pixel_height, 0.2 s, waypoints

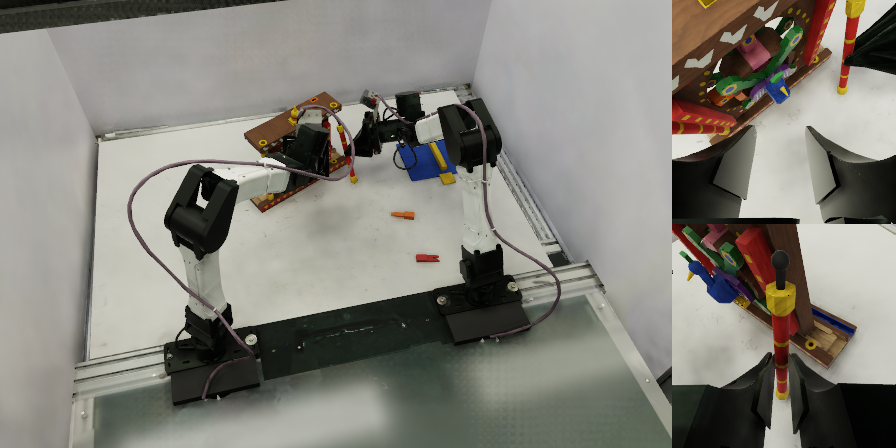R 33 1046 1089, -96 25 10, 16 27 95, 12. L -70 991 974, 0 52 86, 100 1 -1, 50. Camera 1148, 0 78 62, 100 0 0

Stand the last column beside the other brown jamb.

R345143117508497504488 L309163161502499499501
